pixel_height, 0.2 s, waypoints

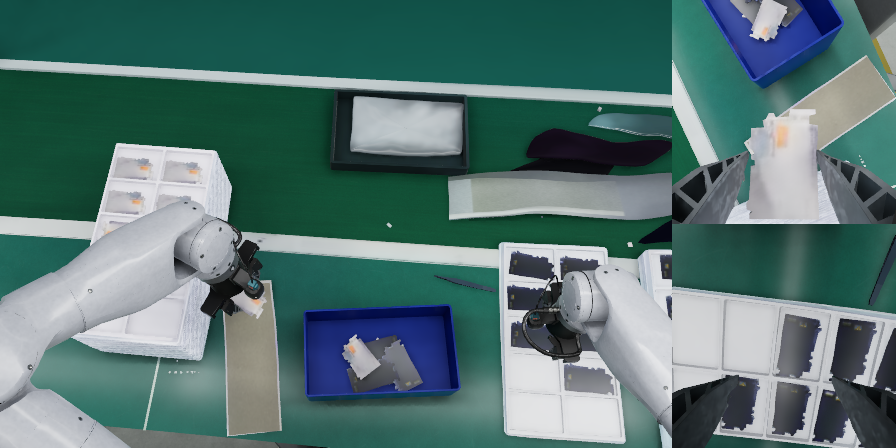R 392 1137 236, 0 100 0, -3 0 100, 68. L -178 1050 288, 18 98 -7, -49 3 -87, 51. Camera 1277, -1 93 38, 100 1 0

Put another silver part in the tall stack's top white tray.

R549332140499501499501 L206282237499480497490
